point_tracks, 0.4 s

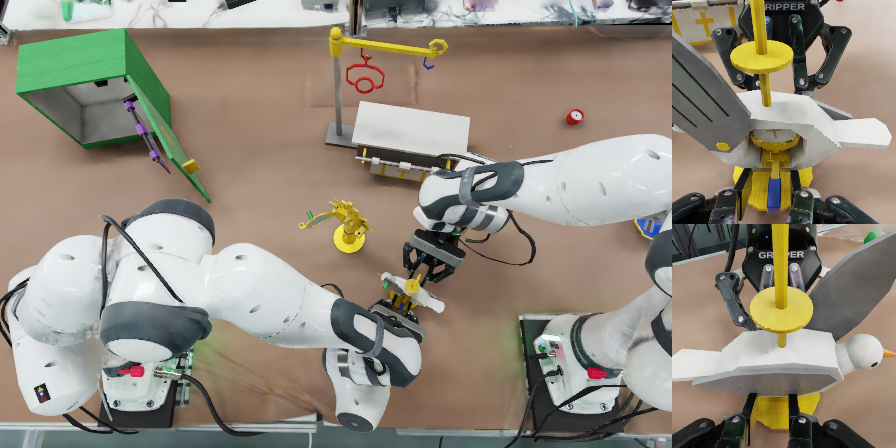R 199 144 1010, -32 82 48, -88 -44 17, 26. L 165 201 1011, 38 -47 79, 88 44 -16, 33. Camera 1051, -2 -32 -95
0: (436.0, 243.4, 0.953)
1: (423.5, 285.6, 1.007)
2: (406.7, 277.0, 1.014)
10: (388.4, 337.1, 0.916)
11: (411.0, 308.7, 1.007)
12: (392.0, 298.8, 1.015)

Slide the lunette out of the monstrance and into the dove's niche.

0: (436.9, 241.5, 0.955)
1: (423.9, 283.6, 1.009)
2: (407.2, 274.8, 1.017)
10: (388.4, 338.1, 0.913)
11: (411.0, 309.3, 1.004)
12: (392.3, 299.6, 1.012)
